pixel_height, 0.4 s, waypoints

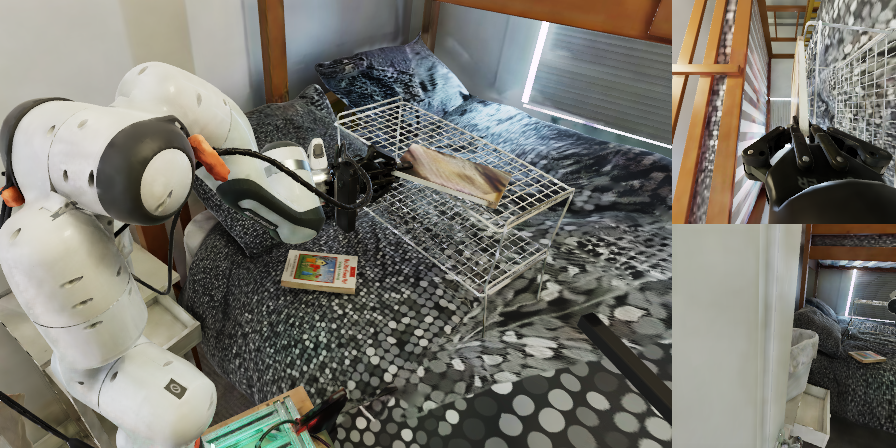R 147 537 880, 95 0 30, -1 100 2, 15. Camera 923, 0 61 79, 100 0 0

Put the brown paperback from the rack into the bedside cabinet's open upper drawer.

R396160410498502498485
